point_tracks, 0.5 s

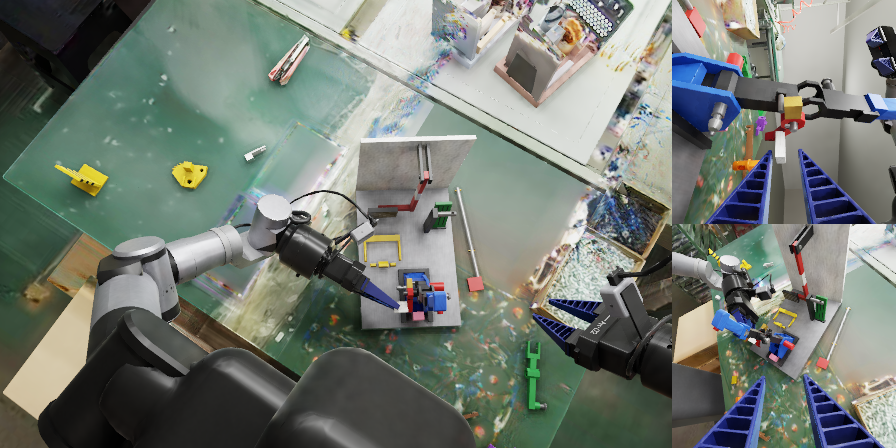R 322 131 821, -61 -29 74, 75 -50 43, 40. L 108 150 1001, 88 47 -9, 1 -21 -98, 28. Camera 1130, 0 -28 -96
0: (625.8, 345.5, 0.733)
1: (535.0, 321.1, 0.808)
2: (557.8, 299.0, 0.834)
10: (337.4, 274.0, 1.011)
11: (395.8, 303.7, 0.977)
12: (392.6, 305.4, 1.024)

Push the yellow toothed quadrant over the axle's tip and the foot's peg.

0: (625.9, 345.4, 0.733)
1: (534.9, 321.2, 0.808)
2: (557.9, 298.9, 0.834)
10: (313.1, 259.0, 1.011)
11: (371.6, 288.0, 0.984)
12: (367.4, 290.0, 1.036)
